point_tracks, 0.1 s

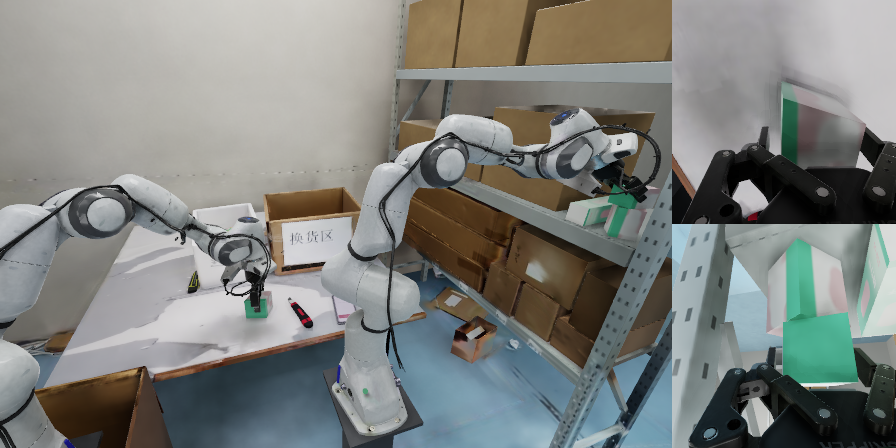R 858 -85 953, 76 58 29, -2 -42 91, 79. L -282 294 1205, 0 91 42, -5 -42 91, 88. Camera 808, 0 -91 -41
0: (608.1, 169.1, 0.919)
1: (644.7, 200.8, 0.908)
2: (616.1, 189.4, 0.998)
10: (256.3, 276.5, 1.154)
11: (261.9, 294.7, 1.254)
12: (257.2, 313.6, 1.156)

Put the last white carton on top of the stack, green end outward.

0: (608.9, 168.5, 0.916)
1: (645.6, 200.3, 0.905)
2: (616.9, 189.0, 0.995)
10: (256.2, 276.6, 1.155)
11: (261.7, 295.1, 1.254)
12: (256.9, 313.8, 1.155)
